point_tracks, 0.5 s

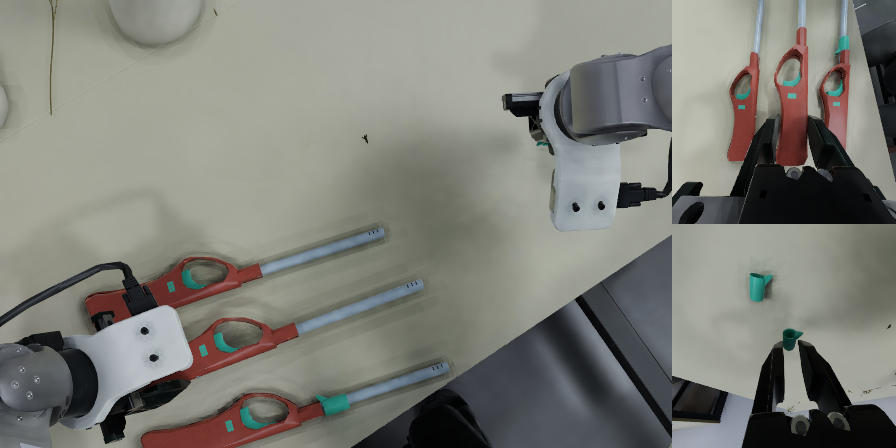R 184 -86 821, -5 1 100, -100 6 -5, 14. L -130 114 779, 52 -1 86, 36 91 -21, 29. Camera 827, 0 -22 -97
0: (595.2, 105.2, 0.702)
1: (569.0, 122.9, 0.822)
2: (530.5, 124.9, 0.820)
10: (63.8, 387.1, 0.676)
11: (186.1, 393.2, 0.773)
12: (166.2, 336.3, 0.784)

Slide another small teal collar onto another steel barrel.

0: (546.3, 98.0, 0.700)
1: (501.5, 129.1, 0.819)
2: (480.6, 120.3, 0.817)
10: (98.4, 370.9, 0.675)
11: (209.5, 346.1, 0.778)
12: (182.7, 309.7, 0.784)
